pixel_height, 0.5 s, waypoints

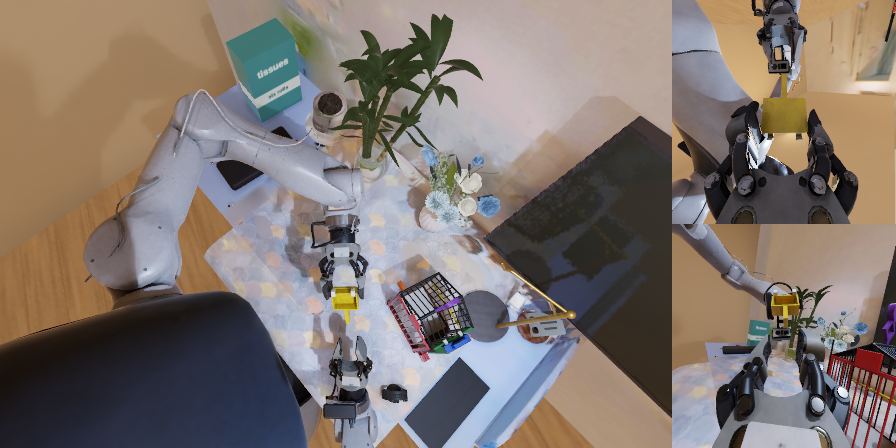R 29 800 22, -9 -62 78, 99 -16 -2, 35. L 20 730 116, 3 25 -97, 98 -18 -2, 61. Camera 1020, 0 93 36, 100 0 0

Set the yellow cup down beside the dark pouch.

R349342220500500500499 L345298293498500502484
